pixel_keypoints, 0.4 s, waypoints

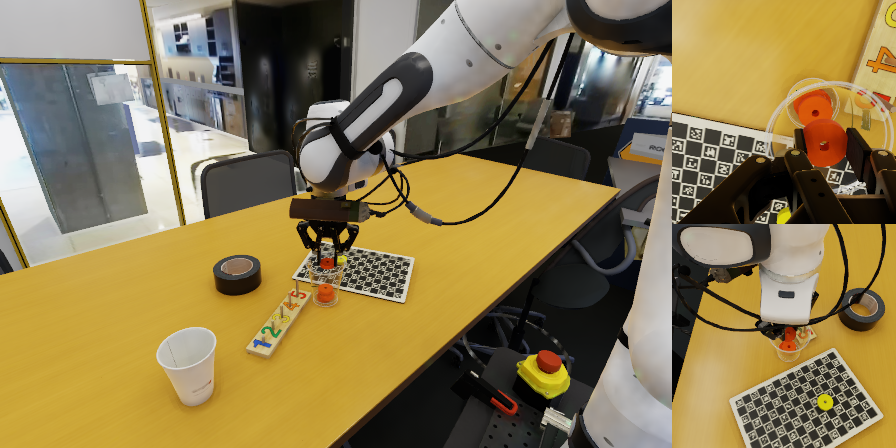R -20 83 781, -2 90 43, -99 -7 8, 35. Camera 527, 2 -90 -43

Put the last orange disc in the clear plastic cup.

R490496520504567518476563519
